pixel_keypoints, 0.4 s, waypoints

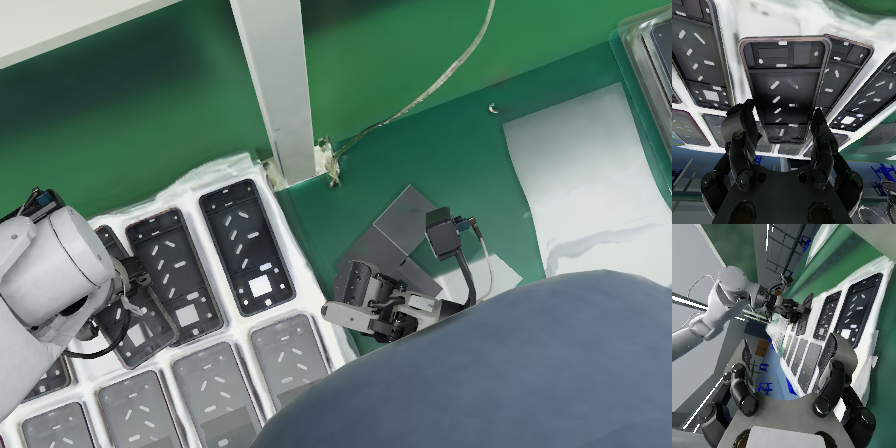R -5 74 898, -96 -28 5, 11 -22 97, 97. L -255 84 994, -1 18 98, 82 -56 10, 71. Camera 1068, 0 -18 -98

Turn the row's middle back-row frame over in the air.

R605654500498585505493628497 L279574468322569471290616474
